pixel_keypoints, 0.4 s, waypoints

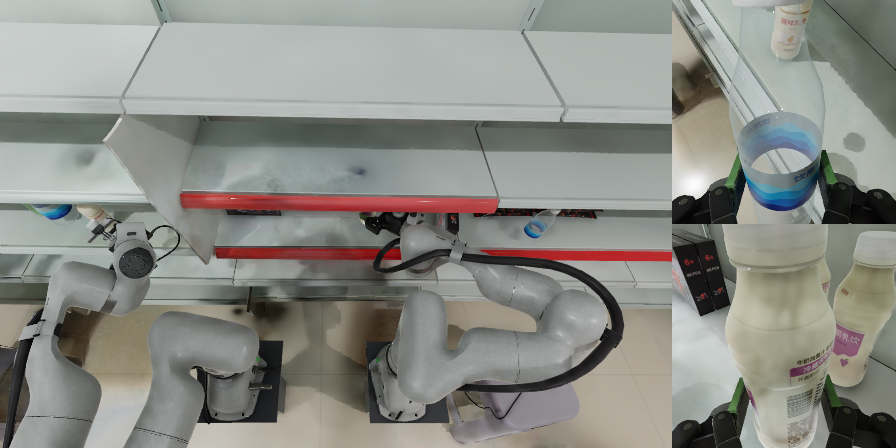R 114 -51 1176, -72 -38 58, 66 -63 40, 60. L -640 76 1019, -56 -4 83, 54 -77 33, 57. Camera 1054, 2 -53 -84

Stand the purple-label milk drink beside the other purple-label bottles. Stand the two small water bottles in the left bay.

R557489520529473529536464514 L295544535303519525293529543
